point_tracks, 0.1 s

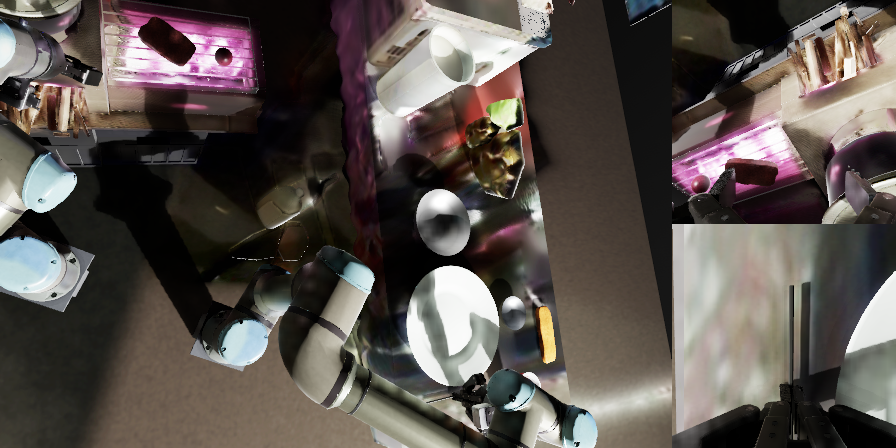R 300 420 1009, -43 17 89, -8 -99 15, 4. L -510 -310 782, -22 -29 93, -86 -40 -33, 88. Camera 1276, 42 -17 -89
0: (496.8, 406.8, 0.902)
1: (459.4, 400.9, 1.007)
2: (458.2, 390.7, 1.011)
10: (38.7, 54.8, 0.671)
11: (36.3, 45.3, 0.765)
12: (97.0, 75.2, 0.800)

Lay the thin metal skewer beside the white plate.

0: (496.8, 406.8, 0.903)
1: (459.7, 403.7, 1.006)
2: (457.8, 387.9, 1.012)
10: (38.8, 54.8, 0.671)
11: (36.3, 45.3, 0.765)
12: (97.0, 75.2, 0.800)
